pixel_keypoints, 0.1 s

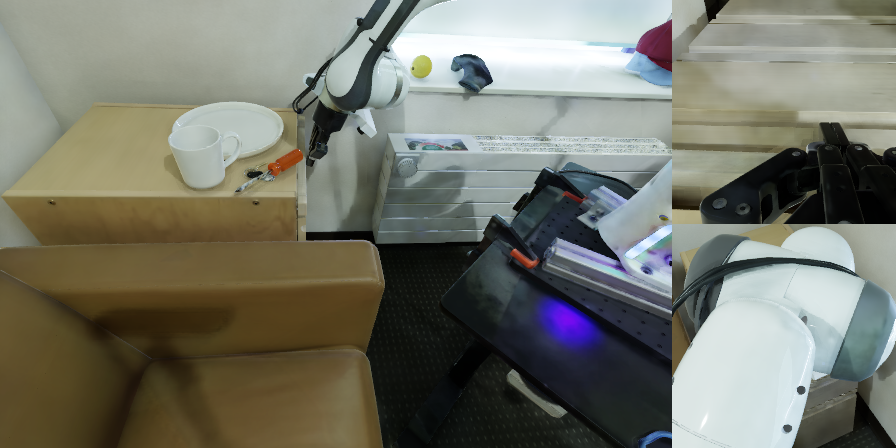R -67 -164 853, -39 66 64, 8 72 -69, 3. Camera 639, 6 -70 -71

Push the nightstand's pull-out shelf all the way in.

R513318462493372482495392447
